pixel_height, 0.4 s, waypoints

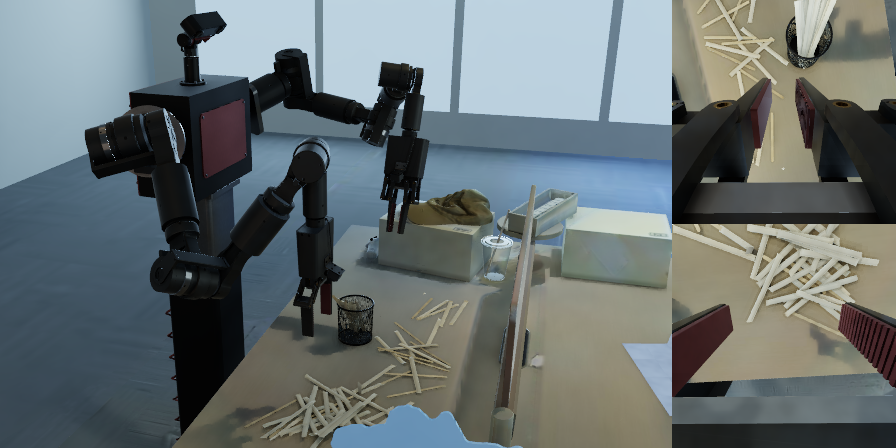R -37 704 1337, 1 100 2, -36 2 -93, 86. L 145 625 1695, -14 95 -29, -88 1 48, 21. Camera 885, 0 34 94, 100 0 0

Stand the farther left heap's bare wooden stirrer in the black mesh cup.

R318325181 L415275119518500491502
